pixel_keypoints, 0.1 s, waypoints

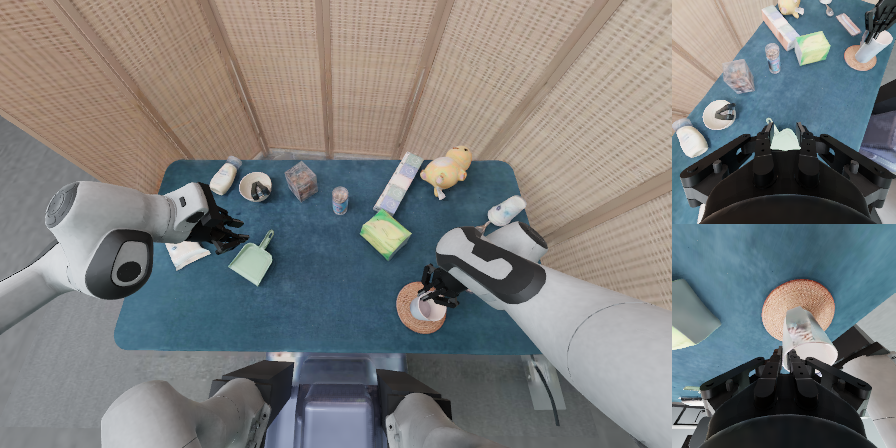R 256 203 742, -40 56 73, 47 81 -36, 7. L -247 17 653, 42 14 90, 46 82 -34, 35. Camera 869, -1 -39 -92

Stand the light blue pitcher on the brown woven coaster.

R618578509586598508590606512 L363501502409526499401495503
